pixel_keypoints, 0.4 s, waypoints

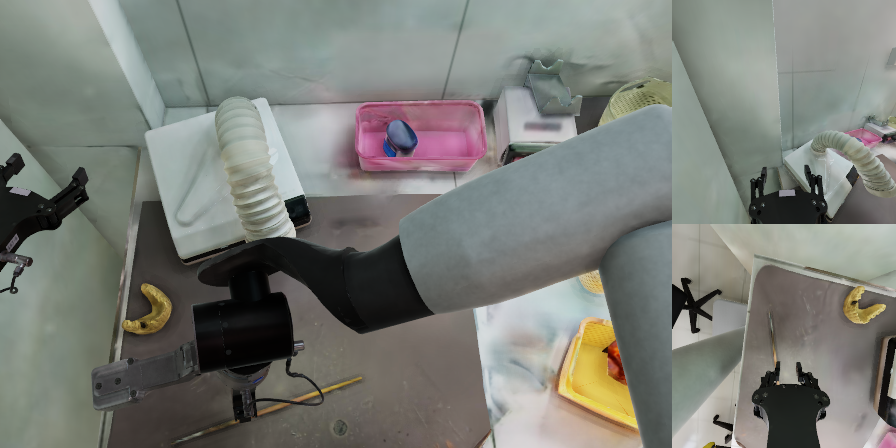R -119 204 718, -16 44 88, -21 -89 41, 30. L -324 -56 647, 22 -73 65, 97 22 -8, 71. Camera 790, 0 -43 -90

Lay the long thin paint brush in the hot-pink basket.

R370765491380824490372769489
